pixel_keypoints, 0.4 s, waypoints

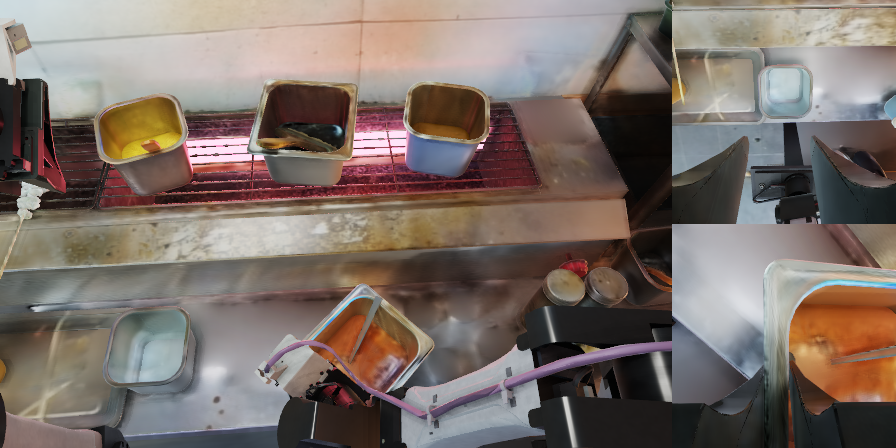R -17 243 706, -41 -17 89, 66 -74 16, 13. L -329 -47 509, 0 10 100, 100 -6 1, 46. Camera 850, 0 -56 -83

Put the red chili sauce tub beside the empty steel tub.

R517796514460783484462762485 L124396500229433500173439500
